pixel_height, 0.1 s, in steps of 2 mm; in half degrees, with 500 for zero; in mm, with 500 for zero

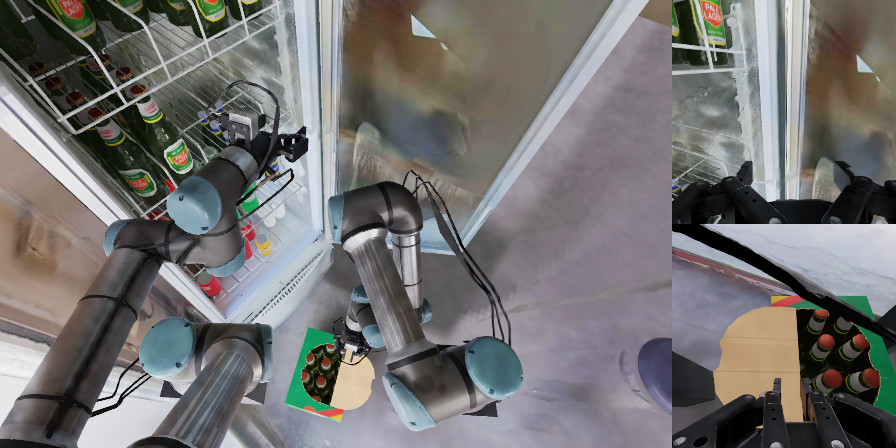R 66 1346 232, -14 87 -47, -96 0 28, 24. L -99 529 551, 34 31 89, 93 0 -36, 88. Camera 1695, 1 86 51, 100 -2 0

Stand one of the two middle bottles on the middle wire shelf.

R343353181502503499502 L285125583
